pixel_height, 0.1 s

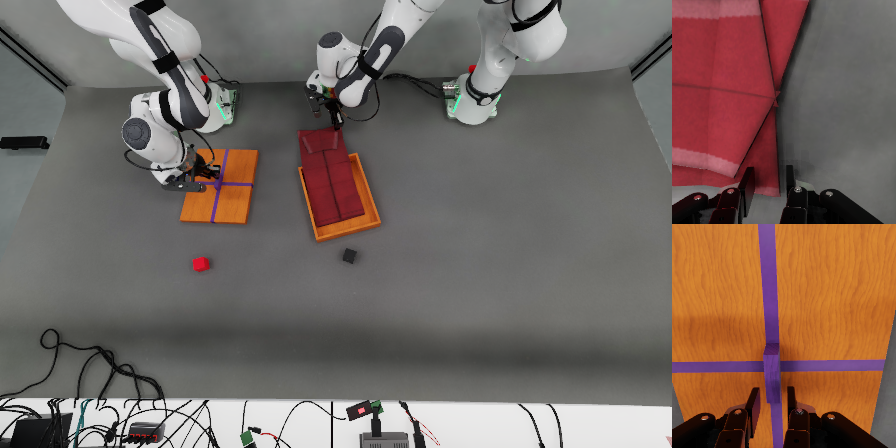R -468 863 497, 3 97 23, -100 1 7, 26. L -36 921 750, 0 100 0, -34 0 94, 30. Camera 941, -4 94 34, 100 4 0

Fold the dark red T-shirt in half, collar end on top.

R213176077500500501501 L336124020500500500499
